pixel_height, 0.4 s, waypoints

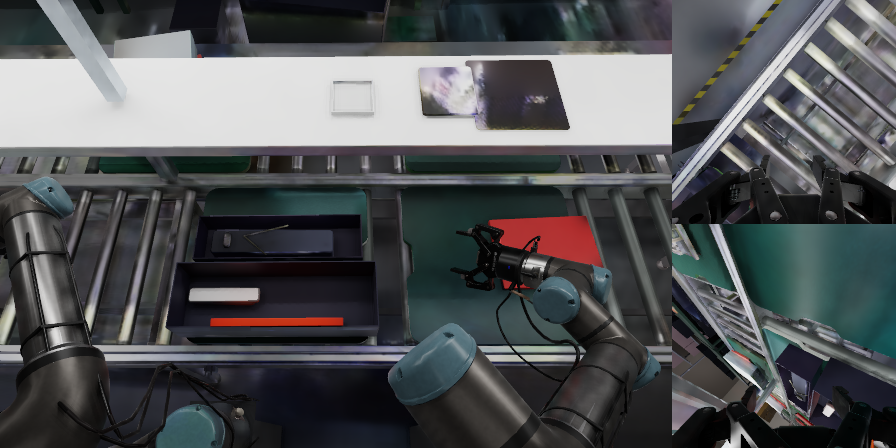R 268 968 411, -75 49 46, -12 57 -81, 87. L -678 886 360, 0 100 0, -64 0 77, 54. Camera 1153, -2 89 45, 100 2 0

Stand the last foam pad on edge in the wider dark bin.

R524247143513517472500
